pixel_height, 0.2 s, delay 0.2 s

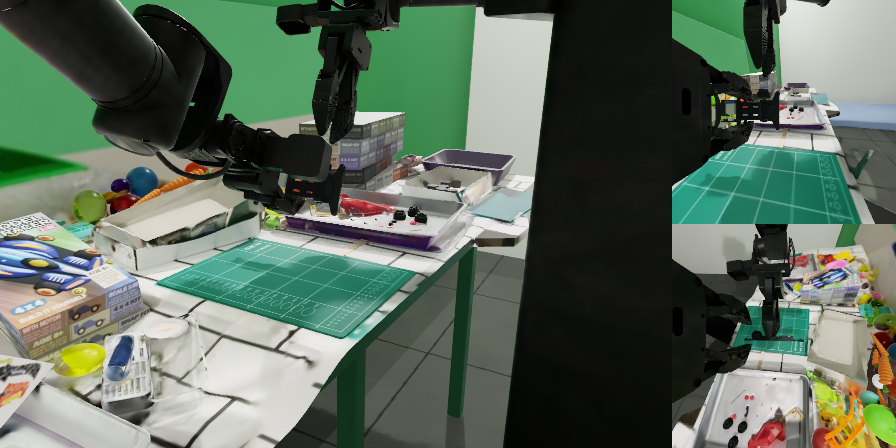R -10 118 810, -18 91 -38, 38 42 82, 40. L -52 193 798, 39 42 82, -18 91 -38, 42. Camera 307, 0 30 95, 100 0 0

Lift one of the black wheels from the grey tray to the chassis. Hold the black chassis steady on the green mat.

R332140180503499500501 L302185114500500500458
